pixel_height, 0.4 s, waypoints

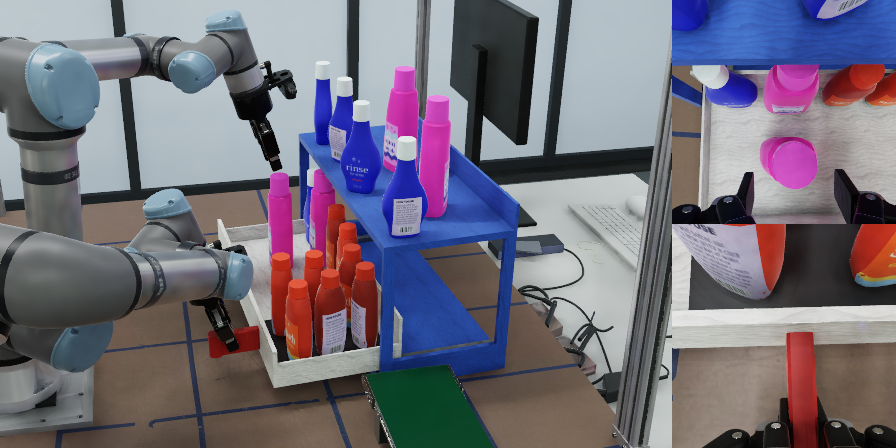R -196 939 1451, 30 95 8, 27 0 -96, 18. L -131 708 1783, 27 96 8, 29 0 -96, 60. Camera 1005, 0 43 90, 100 0 0

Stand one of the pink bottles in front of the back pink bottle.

R232340070501500500483 L280184245499508502499
